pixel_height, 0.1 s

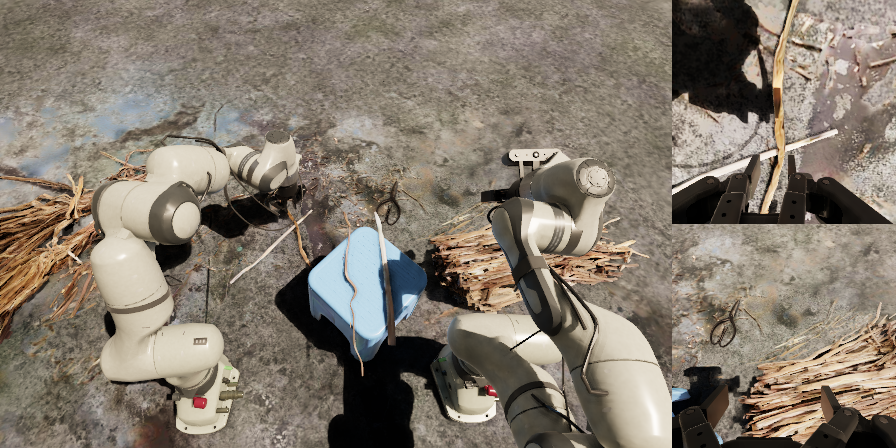R 442 804 556, 0 87 49, 100 -1 2, 88. L -159 1115 731, 0 100 -1, 88 0 47, 30. Camera 1213, 0 86 51, 100 -1 0

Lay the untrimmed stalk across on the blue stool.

L289209067501500500499
